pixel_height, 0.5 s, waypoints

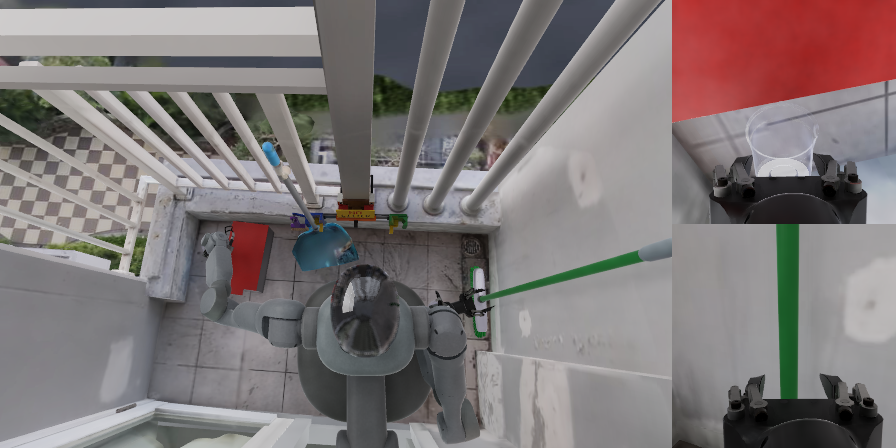R 490 1540 122, 93 25 27, 28 0 -96, 62. L -727 1773 393, -46 87 17, -34 0 -94, 68. Camera 1834, -6 96 27, 100 7 0

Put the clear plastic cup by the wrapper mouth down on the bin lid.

R490298294500500500499 L214239191502516502494
